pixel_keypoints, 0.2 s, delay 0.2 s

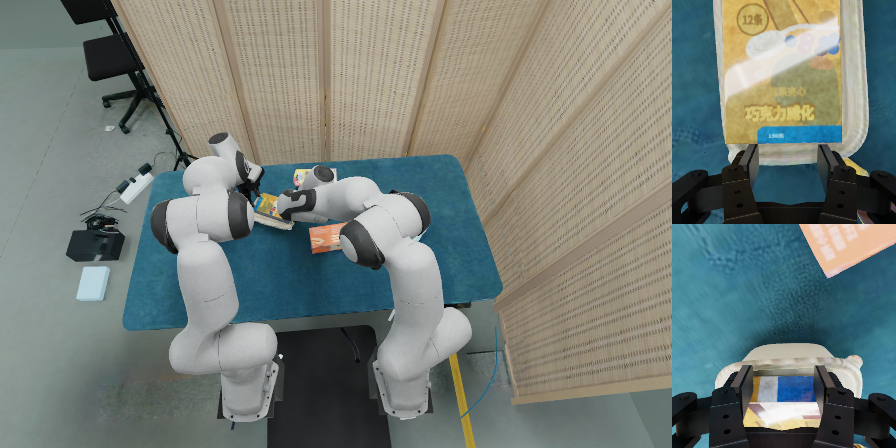R -156 -42 1387, -36 36 86, -35 80 -48, 44. L -327 -100 1403, 16 55 82, -35 81 -47, 44. Camera 1255, 2 -51 -86

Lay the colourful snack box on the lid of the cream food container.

R476457456472462467461494451 L399418477404464470418435486
